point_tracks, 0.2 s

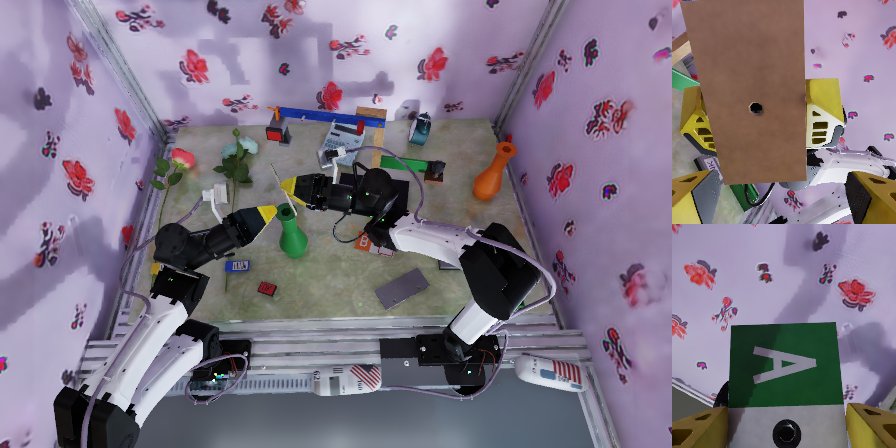R -101 -74 756, -98 -18 -10, -10 2 99, 58. L -130 -26 736, 86 -49 10, 13 4 -99, 65. Camera 942, -2 -51 -86
0: (344.1, 198.7, 0.767)
1: (286.6, 185.7, 0.717)
2: (287.8, 190.1, 0.794)
10: (217.5, 241.0, 0.724)
11: (270.2, 211.3, 0.694)
12: (272.0, 211.2, 0.778)

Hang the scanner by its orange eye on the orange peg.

0: (361.0, 200.1, 0.761)
1: (303.0, 189.5, 0.722)
2: (304.2, 192.8, 0.789)
10: (209.6, 246.8, 0.736)
11: (266.6, 227.0, 0.721)
12: (266.5, 224.6, 0.789)
